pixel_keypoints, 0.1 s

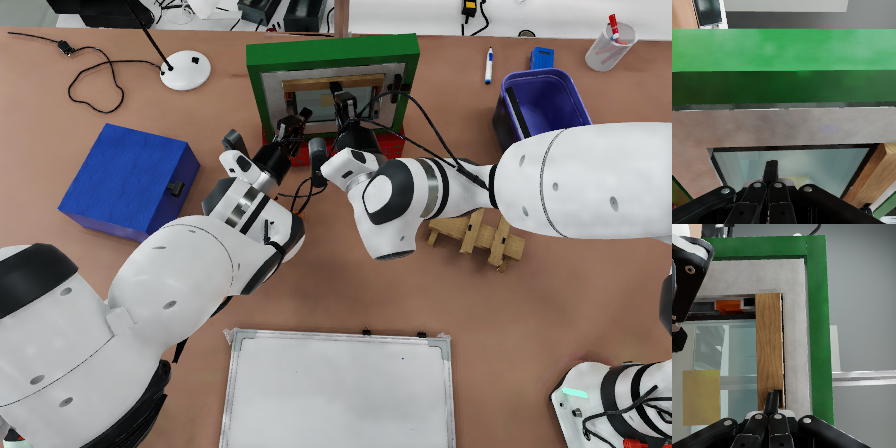R 1 -260 808, -28 -90 34, 2 -36 -93, 0. L -65 -236 899, 49 -82 29, -2 -34 -94, 1. Camera 927, 1 -38 -93

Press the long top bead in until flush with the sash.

R518368507499300511498287504 L441401500470333503471340497
